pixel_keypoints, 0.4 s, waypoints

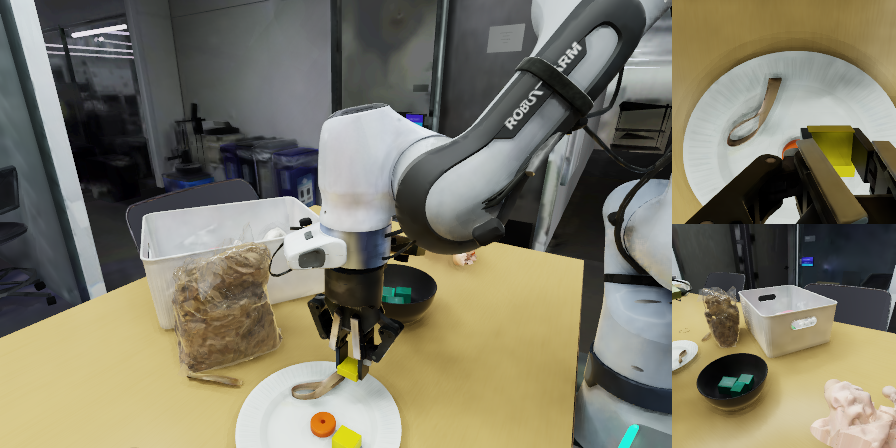R 23 197 519, 0 94 35, 83 19 -52, 31. Camera 451, 0 -94 -35

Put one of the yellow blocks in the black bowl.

R542506708535600679543608706
